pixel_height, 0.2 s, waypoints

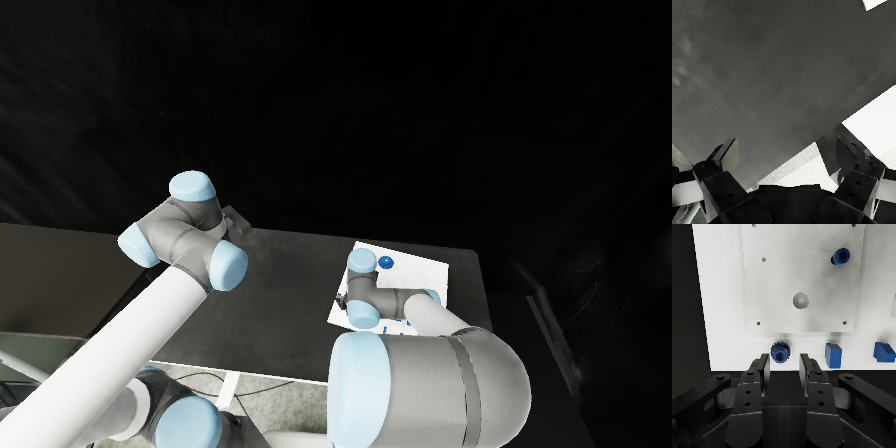R 86 906 480, 0 100 -1, 95 -1 -30, 27. L -273 657 472, 0 100 3, 71 2 -70, 85. Camera 964, 2 71 70, 100 -3 0

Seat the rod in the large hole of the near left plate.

R370312101501500500501 L226270307
